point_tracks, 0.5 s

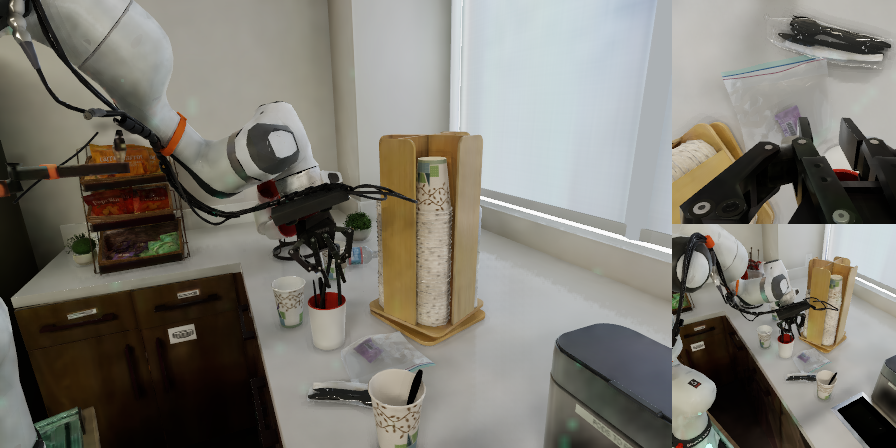R -2 107 764, 34 93 13, -94 34 1, 27. Camera 527, -6 -96 -28
0: (313.8, 221.5, 0.749)
1: (346.5, 274.6, 0.764)
2: (323.8, 282.9, 0.764)

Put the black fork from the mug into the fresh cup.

0: (297.8, 212.4, 0.847)
1: (320.3, 261.7, 0.874)
2: (301.6, 262.5, 0.893)
